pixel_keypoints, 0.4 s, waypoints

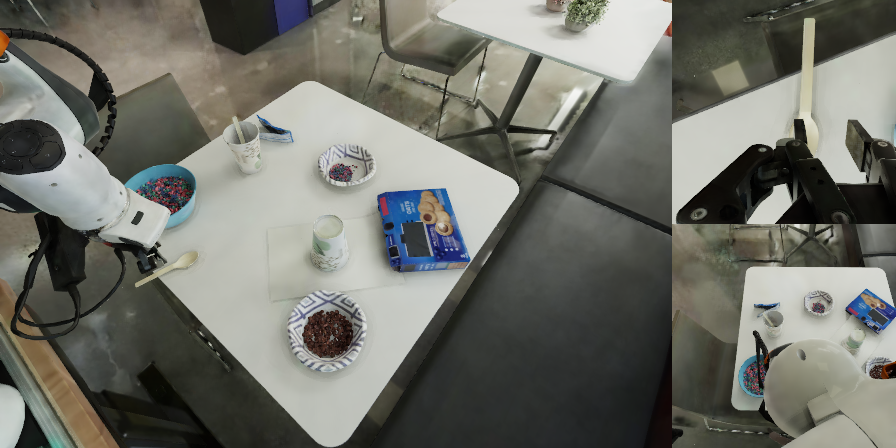R -358 59 661, -8 42 91, -49 -81 33, 36. Camera 650, -1 -57 -82

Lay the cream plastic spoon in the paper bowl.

R292514536325571522318534530
